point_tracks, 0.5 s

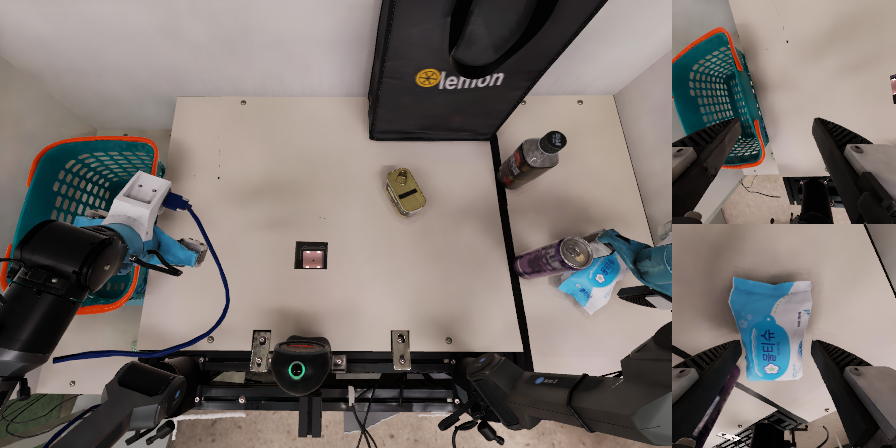R 527 99 635, -2 28 96, 71 68 -18, 92. L -299 22 554, -16 -4 99, 93 34 16, 91. Camera 834, -1 -28 -96
0: (663.9, 264.5, 0.520)
1: (579.1, 254.4, 0.645)
2: (628.1, 294.6, 0.625)
10: (129.0, 244.0, 0.436)
11: (194.5, 247.2, 0.564)
12: (128.8, 225.9, 0.545)

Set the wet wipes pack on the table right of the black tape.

0: (714.8, 264.3, 0.437)
1: (614.5, 245.0, 0.566)
2: (674.0, 290.5, 0.543)
10: (129.2, 244.1, 0.436)
11: (194.9, 247.4, 0.564)
12: (128.6, 225.9, 0.545)
